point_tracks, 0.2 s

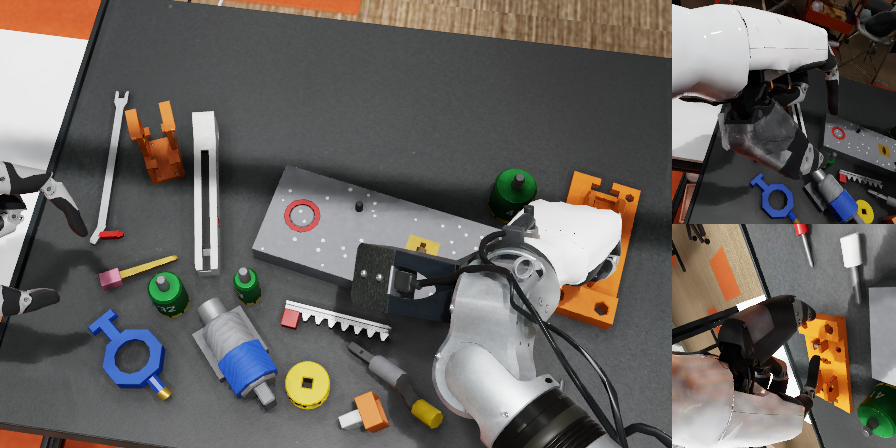R 188 51 742, 27 48 83, 36 -85 38, 42, tips 11 75 185, 0 132 184, -11 82 116, -28 85 117, -46 87 119. L -193 25 590, 75 38 54, -36 92 -16, 41, tips 6 -72 186, -4 -132 182, -16 -84 118, -33 -83 117, -51 -87 118. Camera 765, 0 -41 -91
0: (538.5, 215.6, 0.642)
1: (538.3, 312.9, 0.731)
2: (556.7, 251.8, 0.754)
3: (0.011, 0.075, 0.185)
4: (0.000, 0.132, 0.184)
5: (-0.011, 0.082, 0.116)
6: (-0.028, 0.085, 0.117)
7: (-0.046, 0.087, 0.119)
10: (-114.1, 191.2, 0.525)
11: (45.0, 300.4, 0.585)
12: (80.3, 220.2, 0.595)
13: (0.006, -0.072, 0.186)
14: (-0.004, -0.132, 0.182)
15: (-0.016, -0.084, 0.118)
16: (-0.033, -0.083, 0.117)
17: (-0.051, -0.087, 0.118)

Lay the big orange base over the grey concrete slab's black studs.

0: (533.4, 212.7, 0.657)
1: (542.1, 312.6, 0.742)
2: (566.8, 246.2, 0.765)
10: (-114.0, 191.8, 0.525)
11: (45.7, 299.4, 0.585)
12: (79.7, 222.0, 0.595)
